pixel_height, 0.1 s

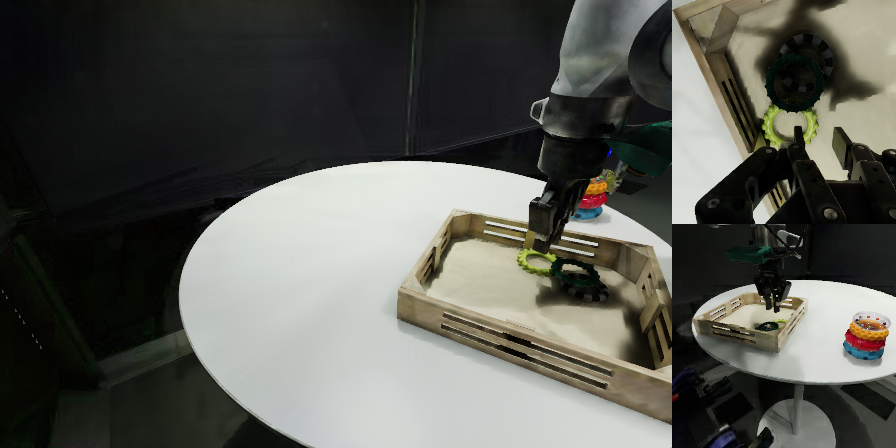R 314 283 427, 2 100 0, -79 1 -61, 32. Camera 350, -3 48 88, 100 5 0

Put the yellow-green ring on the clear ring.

R540241062501500502499
